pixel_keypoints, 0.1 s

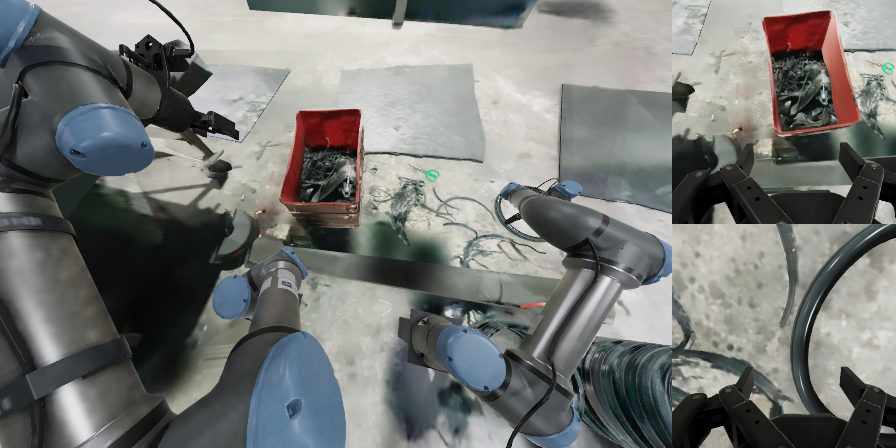R 965 -21 1053, 9 39 92, 91 -40 8, 87. L -292 -229 494, 19 -9 98, 97 14 -17, 88. Camera 1125, -9 -39 -92

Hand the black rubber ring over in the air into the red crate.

R693480504667501503683489504
